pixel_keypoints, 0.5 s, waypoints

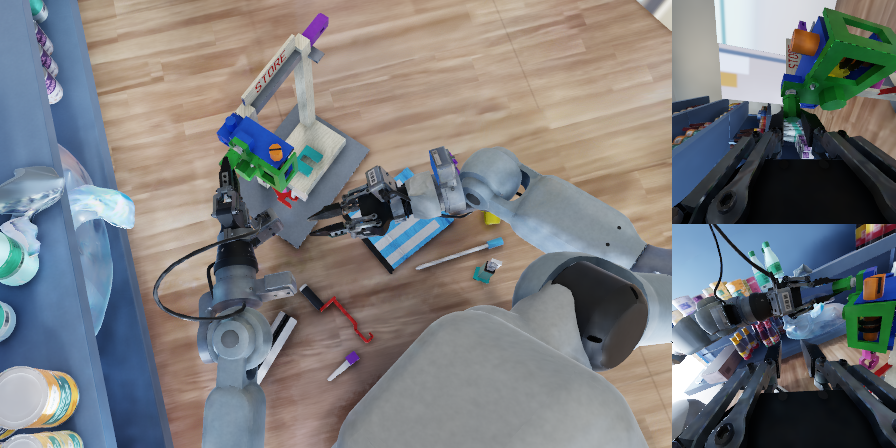R -34 3 1075, -96 26 10, -16 -80 57, 28. L -179 -96 1083, -13 -91 40, 18 37 91, 23. Camera 1433, 0 -27 -96

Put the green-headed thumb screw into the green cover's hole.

R549474499481522499477483501 L402520531394416494394412512
